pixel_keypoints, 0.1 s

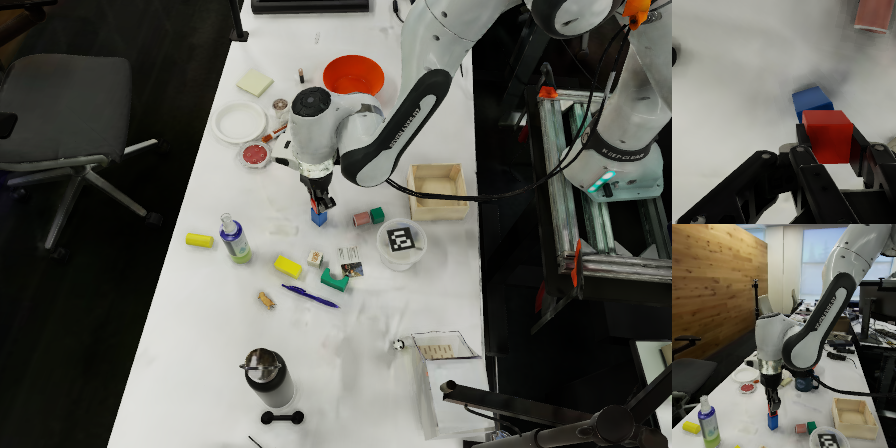R -43 -49 1126, 0 47 88, 48 78 -41, 30. Camera 1056, 1 -47 -88

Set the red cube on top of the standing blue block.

R480428505480465499484475510
